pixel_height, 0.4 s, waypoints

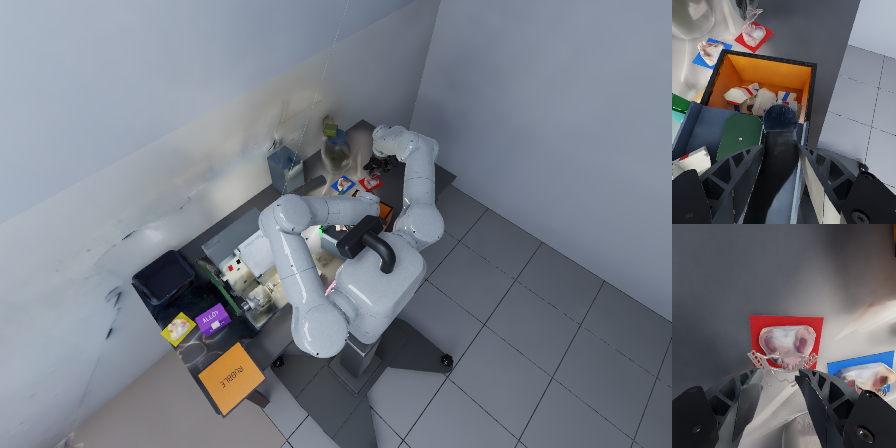R 193 1186 1100, -9 98 15, -84 0 -54, 36. L 145 1082 741, 18 89 43, 92 0 -39, 34. Camera 1260, 1 83 56, 100 -1 0

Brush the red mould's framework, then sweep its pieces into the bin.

R372172074500500500489 L354226205494485501490
